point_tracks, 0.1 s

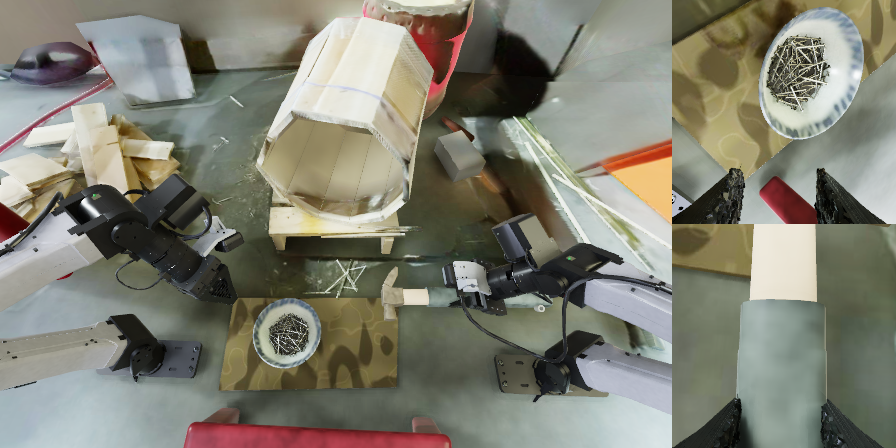R 239 150 672, -58 39 71, -1 -88 48, 33. L -200 130 589, 48 64 60, 75 6 -66, 37. Camera 732, -2 -51 -86
0: (507.9, 281.0, 0.587)
1: (454.4, 309.4, 0.659)
2: (449.9, 284.1, 0.684)
10: (173.6, 257.5, 0.517)
11: (233.9, 299.1, 0.570)
12: (217.2, 292.6, 0.608)

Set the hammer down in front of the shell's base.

0: (481.3, 279.8, 0.599)
1: (432.0, 304.8, 0.674)
2: (430.0, 295.6, 0.685)
10: (173.6, 257.5, 0.517)
11: (234.0, 299.2, 0.570)
12: (217.1, 292.6, 0.608)
